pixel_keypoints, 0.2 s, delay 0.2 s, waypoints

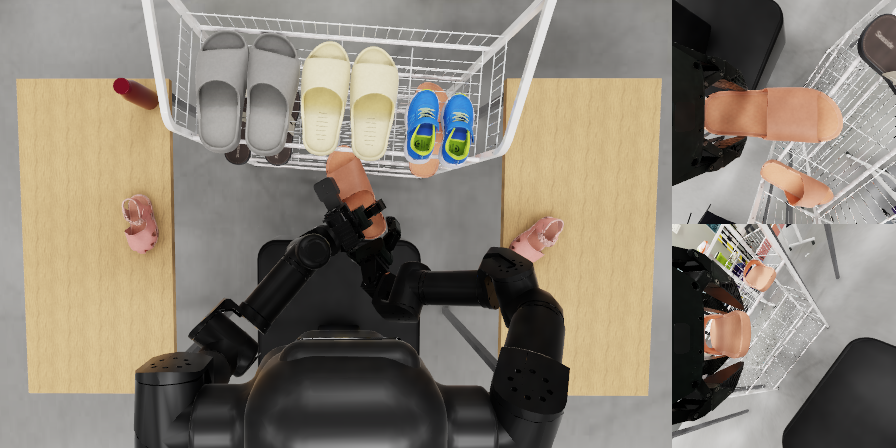R 96 -8 1310, -2 -65 76, -83 44 35, 95. L 79 -36 1299, 27 -21 94, 83 -45 -34, 82. Camera 1109, -1 6 -100

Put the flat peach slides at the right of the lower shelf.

R536534500546480503520500496 L519494500542469501515491498
